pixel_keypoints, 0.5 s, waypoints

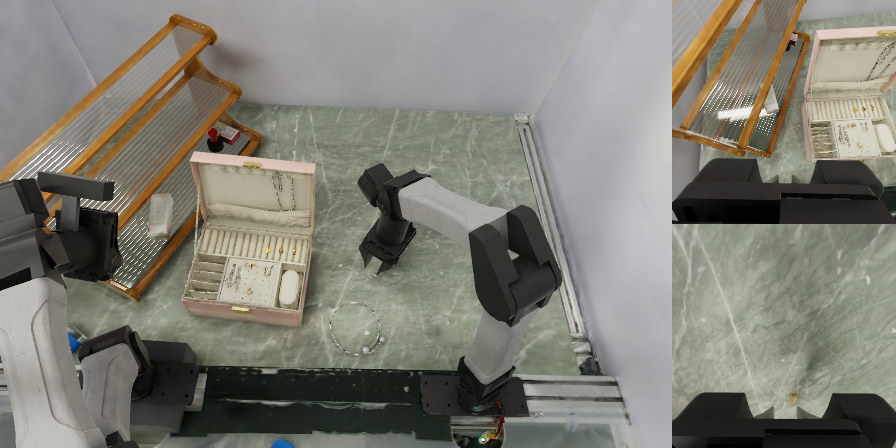R 78 92 985, -4 47 88, 82 53 -24, 27. L -356 62 743, 8 -13 99, 99 16 -5, 16. Camera 922, 4 -52 -85

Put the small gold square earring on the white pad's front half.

R544538520529566517549585514 L230584500291560500267554501
